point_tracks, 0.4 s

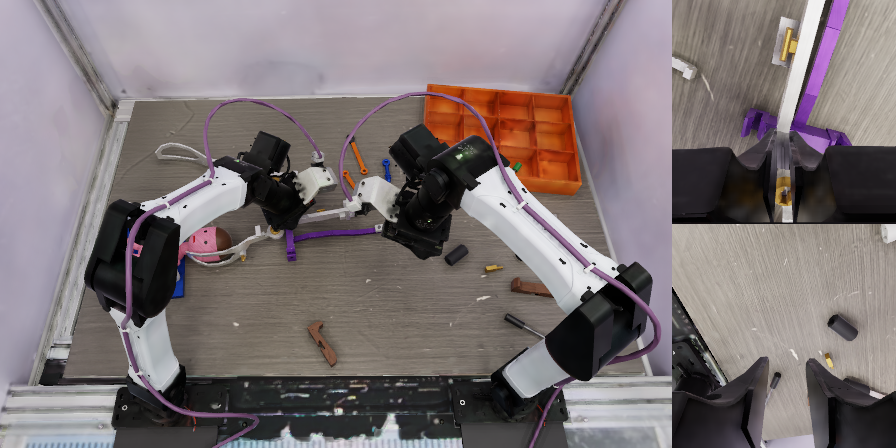R 146 36 858, -23 42 88, 23 -85 47, 30. L -89 -5 1043, 48 24 85, 40 80 -45, 8. Camera 962, -2 -49 -87
0: (451.7, 214.3, 0.753)
1: (419.1, 258.0, 0.847)
2: (423.6, 232.8, 0.870)
10: (258.3, 206.1, 0.942)
11: (295.8, 227.1, 1.037)
12: (290.9, 216.2, 1.050)

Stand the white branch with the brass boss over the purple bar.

0: (451.7, 214.4, 0.753)
1: (419.1, 258.3, 0.846)
2: (423.7, 232.7, 0.870)
10: (259.8, 210.5, 0.956)
11: (295.3, 231.5, 1.052)
12: (292.1, 223.9, 1.062)
